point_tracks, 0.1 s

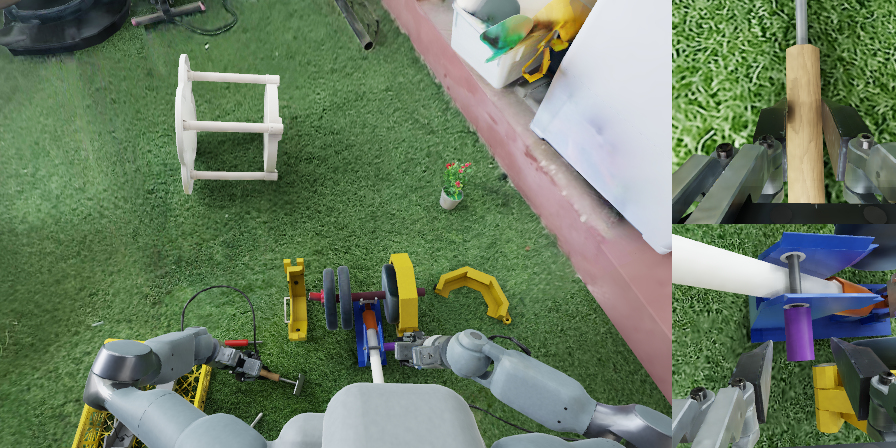R 172 346 1235, -41 20 89, -6 -98 19, 39. L -214 476 1393, 58 49 65, -27 87 -41, 20. Camera 1472, -1 -43 -90
0: (422.6, 350.2, 1.128)
1: (398.5, 358.7, 1.230)
2: (396.7, 336.9, 1.241)
10: (240.8, 364.0, 1.315)
11: (265.9, 381.3, 1.385)
12: (270.2, 368.6, 1.401)

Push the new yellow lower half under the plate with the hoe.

0: (422.6, 350.2, 1.128)
1: (398.5, 358.8, 1.229)
2: (396.7, 336.8, 1.241)
10: (241.5, 364.0, 1.315)
11: (267.6, 378.2, 1.389)
12: (269.7, 371.8, 1.397)
